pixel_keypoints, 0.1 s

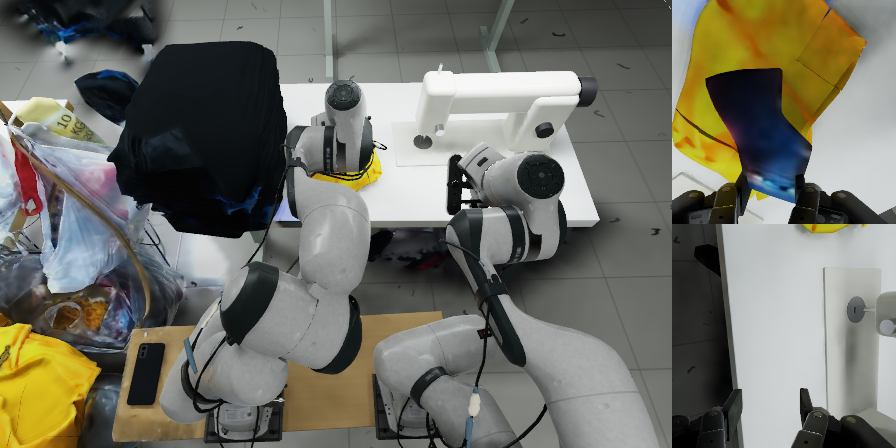R 324 -77 926, 5 -2 100, 4 -100 -2, 53. L 47 -222 1092, 9 8 99, -82 -56 12, 40. Camera 1696, -2 -48 -88

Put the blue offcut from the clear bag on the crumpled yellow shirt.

R651447500633477500635428500 L514368506514384503519389508
